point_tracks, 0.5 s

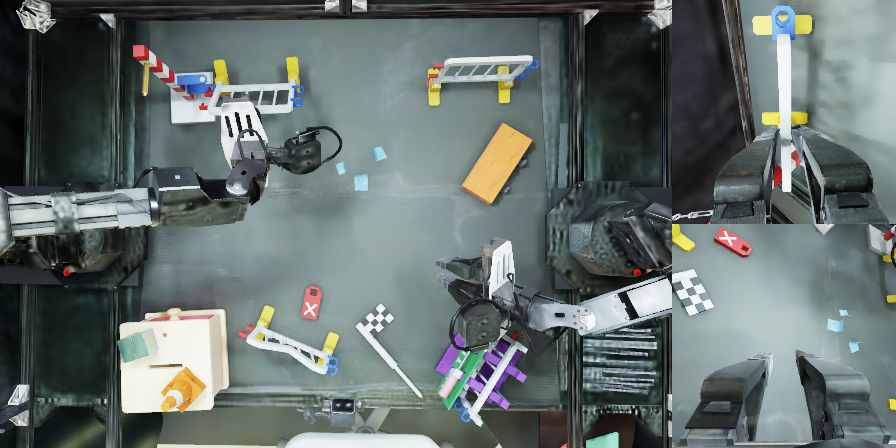R 171 75 715, -68 -20 70, -13 -91 -38, 19. L -143 -184 735, -2 -70 72, 4 71 70, 8. Camera 853, -3 -2 -100
0: (516.1, 294.2, 0.630)
1: (444.0, 281.7, 0.722)
2: (443.0, 260.3, 0.707)
10: (238.6, 154.9, 0.649)
11: (250.0, 119.3, 0.745)
12: (247.0, 104.3, 0.726)

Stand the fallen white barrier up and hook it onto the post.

0: (516.2, 294.1, 0.630)
1: (444.1, 281.7, 0.722)
2: (443.1, 260.0, 0.707)
10: (232.1, 112.9, 0.611)
11: (249.0, 100.1, 0.722)
12: (246.9, 87.4, 0.712)
